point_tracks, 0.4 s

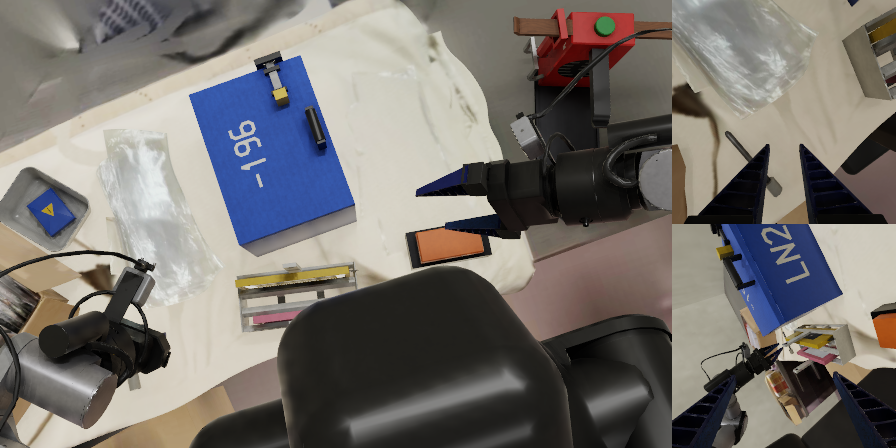R 134 -20 911, -86 5 51, 48 42 77, 99. L -276 162 1042, 15 -7 99, 93 33 -12, 32. Camera 1110, 0 -17 -99
0: (529.2, 202.6, 0.850)
1: (420.3, 187.8, 0.865)
2: (454.1, 227.1, 0.957)
10: (115.2, 351.9, 0.924)
11: (168.1, 337.6, 1.039)
12: (136.8, 325.4, 1.045)

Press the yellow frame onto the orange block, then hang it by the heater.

0: (529.1, 202.7, 0.850)
1: (420.1, 187.7, 0.865)
2: (454.1, 227.2, 0.957)
10: (126.9, 330.0, 0.917)
11: (183.7, 322.8, 1.028)
12: (159.5, 302.6, 1.036)
